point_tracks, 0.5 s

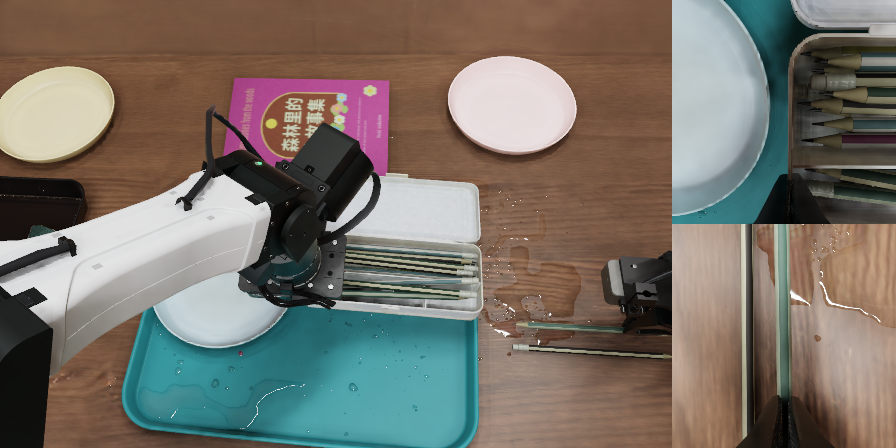R 343 118 725, -36 45 82, 9 -86 50, 5. L -39 64 710, 4 31 95, 100 7 -6, 2. Camera 729, -4 -52 -85
0: (725.0, 289.4, 0.627)
1: (636.6, 337.7, 0.719)
2: (633.3, 316.9, 0.732)
10: (290.3, 253.0, 0.595)
11: (311.4, 282.0, 0.709)
12: (291.9, 280.5, 0.710)

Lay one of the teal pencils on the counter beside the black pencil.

0: (717.0, 296.9, 0.644)
1: (633.3, 344.9, 0.735)
2: (630.2, 327.3, 0.747)
10: (290.3, 252.9, 0.595)
11: (310.3, 281.9, 0.709)
12: (292.6, 280.5, 0.710)
